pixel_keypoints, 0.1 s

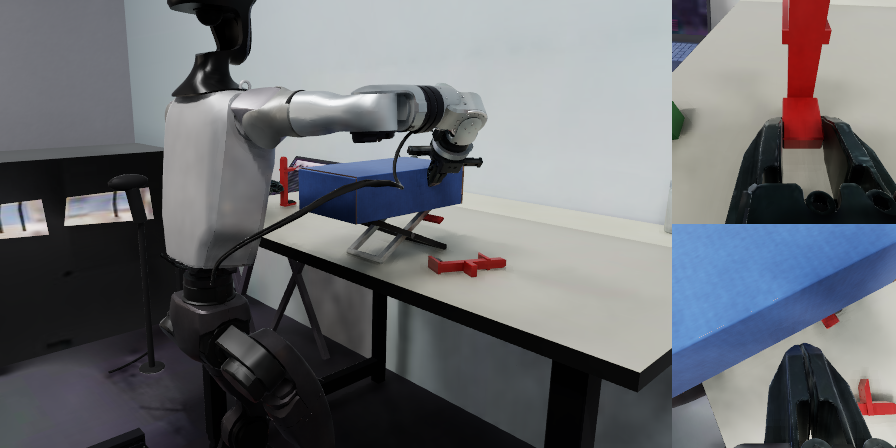R 172 -75 1029, -17 55 82, 97 -4 22, 0. L -158 -96 1541, 62 17 77, 75 16 -64, 22. Camera 317, 0 -97 -23

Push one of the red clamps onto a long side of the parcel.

R618370500 L408413494445430497439429488
